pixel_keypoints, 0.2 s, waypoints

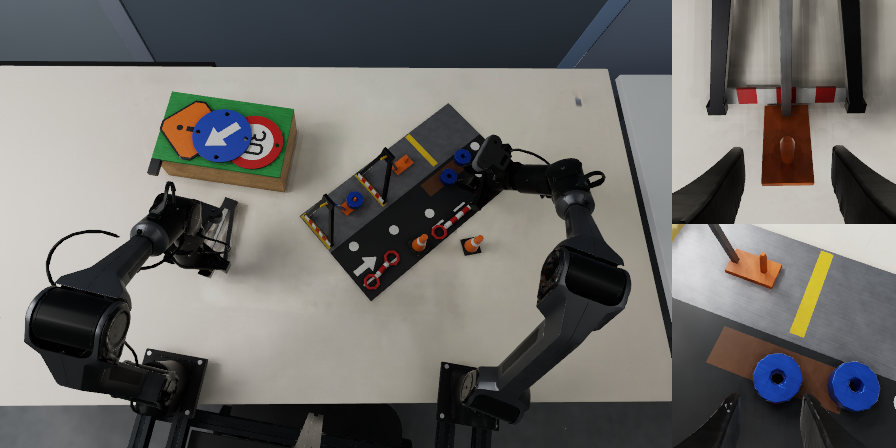R 285 -106 995, -57 -8 82, 52 -81 28, 34. L -291 89 942, -7 45 89, 94 33 -9, 52. Camera 970, 1 -30 -95

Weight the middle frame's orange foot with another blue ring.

R677428504624445503635413505 L352529510381572509348554510
